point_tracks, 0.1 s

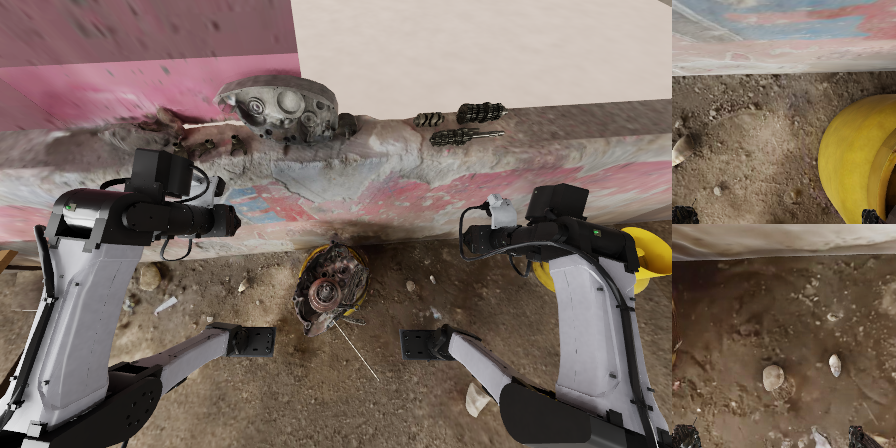R 367 38 542, -3 4 100, 100 -2 3, 50. L -266 -1 495, 5 5 100, 100 -5 -5, 53. Camera 979, 0 -44 -90
0: (514.2, 240.2, 0.422)
1: (460.6, 238.5, 0.541)
2: (486.2, 238.0, 0.543)
10: (188.9, 220.2, 0.376)
11: (241.6, 222.8, 0.494)
12: (212.7, 224.4, 0.497)

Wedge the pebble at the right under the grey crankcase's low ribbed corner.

0: (510.2, 244.8, 0.441)
1: (458.8, 239.8, 0.560)
2: (483.3, 237.9, 0.562)
10: (200.2, 223.3, 0.378)
11: (248.5, 222.9, 0.497)
12: (219.9, 227.6, 0.498)
